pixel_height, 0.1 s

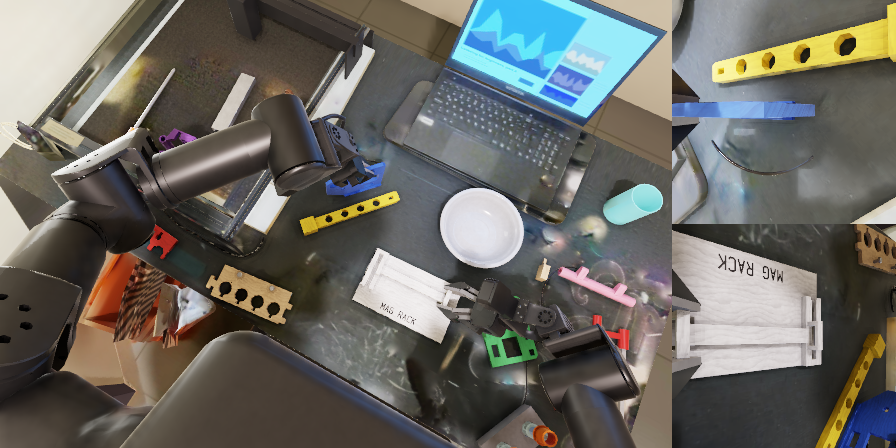R 234 870 86, -64 71 30, 43 1 90, 35. L 60 805 344, 47 87 16, -31 0 95, 8. Camera 899, 0 96 28, 100 0 0

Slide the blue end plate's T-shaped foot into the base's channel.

R449300029500500500465 L365168121500500500492
